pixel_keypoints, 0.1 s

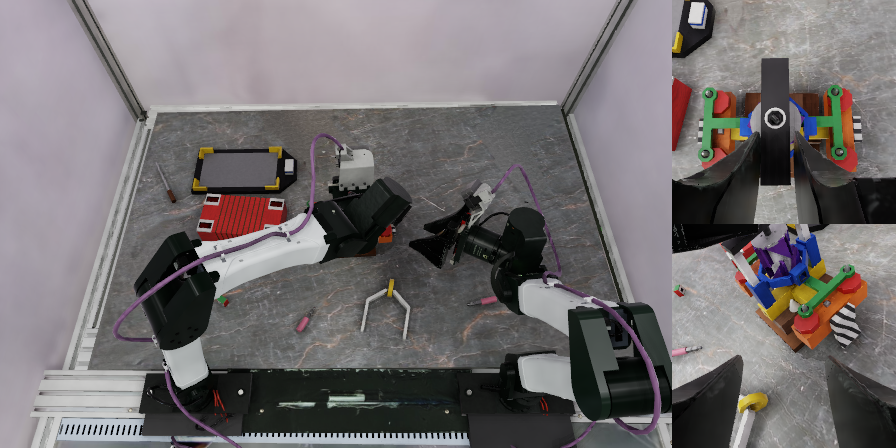R 172 20 927, -83 -39 39, 55 -50 67, 59. L 29 -44 931, -6 -52 85, 100 -8 2, 21. Camera 956, -3 -50 -86

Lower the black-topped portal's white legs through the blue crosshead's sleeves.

R644553500577532498595499502 L520519517521470514507471514
